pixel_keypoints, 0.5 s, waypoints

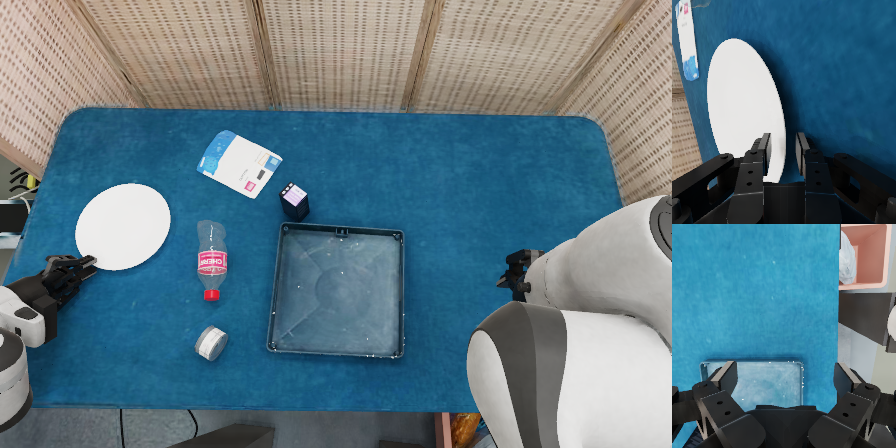R 237 129 567, 0 37 93, -8 93 -37, 85. L -532 93 871, 34 -36 87, -31 83 47, 24. Camera 875, 0 -37 -93

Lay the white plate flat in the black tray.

L204596511258566510259543510
